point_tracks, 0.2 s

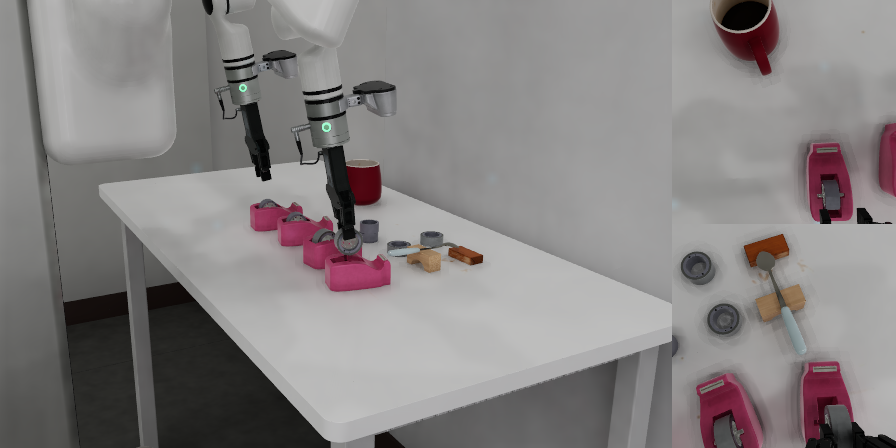R 16 8 1159, 16 93 33, 25 28 -93, 18. L -141 -101 1443, 16 92 35, 37 28 -89, 29. Camera 440, 0 -96 -29
0: (333.5, 154.5, 1.120)
1: (343.0, 225.7, 1.177)
2: (349.4, 232.8, 1.142)
10: (250.0, 110.8, 1.401)
11: (266.4, 174.4, 1.421)
12: (259.2, 168.9, 1.465)

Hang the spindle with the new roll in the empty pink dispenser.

0: (332.4, 159.5, 1.121)
1: (343.4, 232.0, 1.170)
2: (346.8, 235.9, 1.151)
10: (249.8, 110.9, 1.400)
11: (266.3, 174.5, 1.421)
12: (259.2, 169.1, 1.464)
